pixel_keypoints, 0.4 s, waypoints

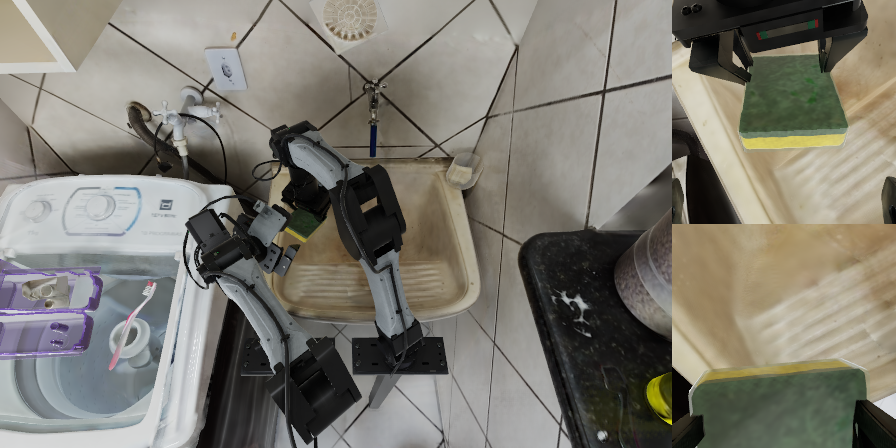R -64 -26 899, 6 57 82, 86 38 -33, 65. L -129 28 793, 37 -25 89, 82 54 -19, 97. Camera 511, -3 -54 -84

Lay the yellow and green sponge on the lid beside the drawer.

R467434491459472489483491495 L410545500462538501423499499
